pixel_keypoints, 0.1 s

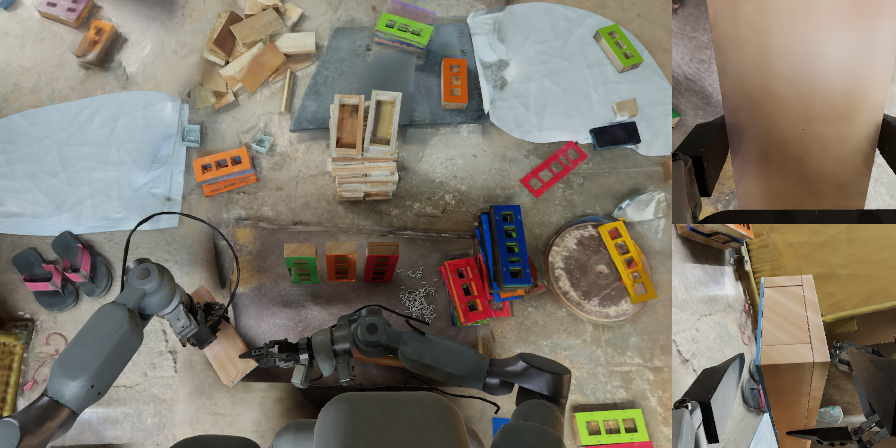R -200 312 1194, -97 21 13, -22 -48 -85, 69. L -289 261 1252, 23 47 85, -77 62 -13, 81. Camera 1513, -1 -37 -93

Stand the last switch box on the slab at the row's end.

R458690502415711500402697505 L357639500371675502390650498
